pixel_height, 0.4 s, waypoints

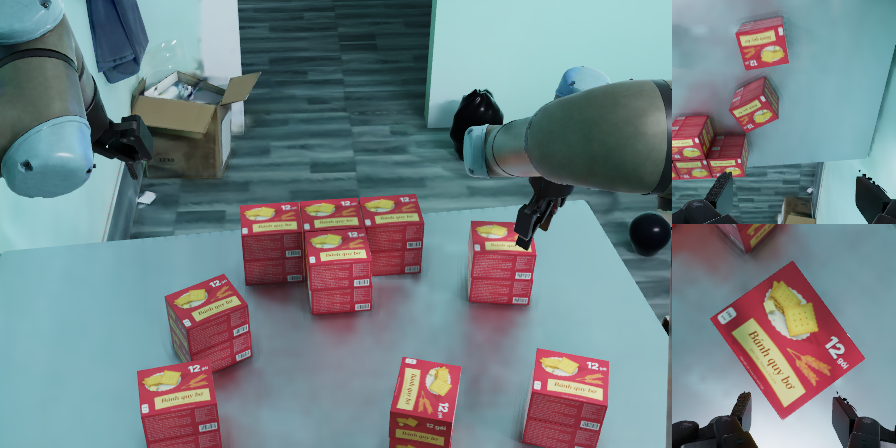R 341 982 1199, -10 99 9, 65 0 76, 61. L -285 615 869, -2 89 45, -100 0 -5, 87. Camera 1137, 0 62 78, 100 0 0

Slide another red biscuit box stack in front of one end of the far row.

R548228150500433500501 L095171522500500500501
